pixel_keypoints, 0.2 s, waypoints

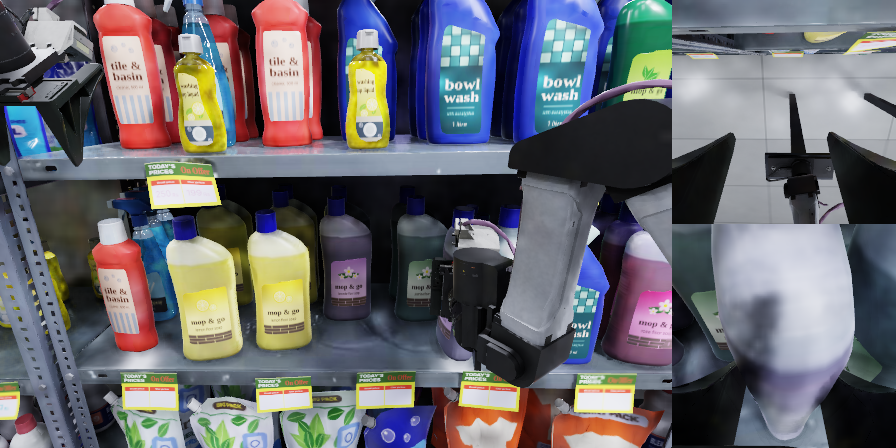R 224 123 642, 23 -26 94, 97 5 -22, 60. L -354 -87 424, 2 67 74, 100 1 -4, 87. Camera 76, -2 -94 -33

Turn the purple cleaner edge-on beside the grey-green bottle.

R629652503593596506651603497 L133237500
